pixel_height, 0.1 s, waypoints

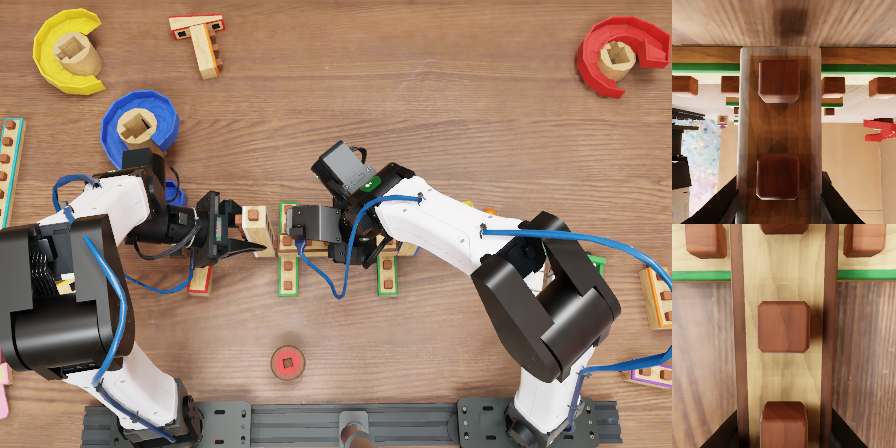R 18 877 248, -24 97 0, -1 0 100, 31. L -105 829 246, 86 51 3, -3 0 100, 31. Camera 910, 2 95 31, 100 -2 0

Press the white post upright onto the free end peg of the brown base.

R325245043499496510469 L269235093500500489469
